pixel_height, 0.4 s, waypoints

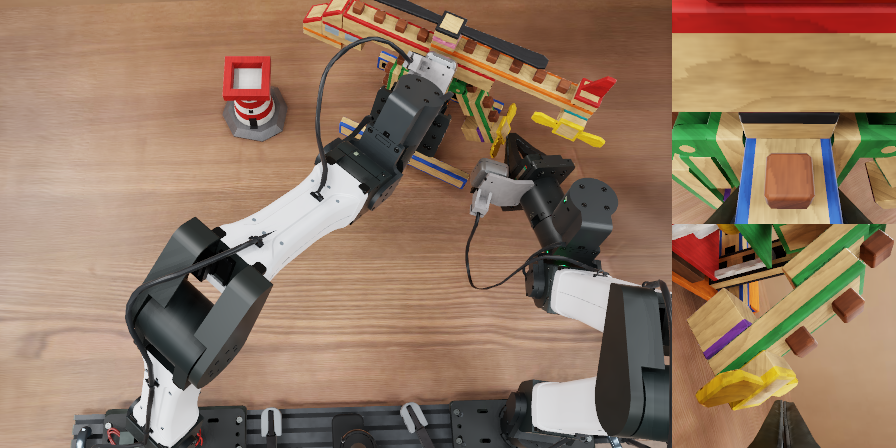R 269 752 377, -22 21 95, 21 -94 26, 0. L 134 717 432, 39 49 78, 89 0 -45, 31. Camera 885, 1 95 31, 100 -1 0

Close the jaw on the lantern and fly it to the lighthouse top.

R504142120500501500500 L425097169500500499469
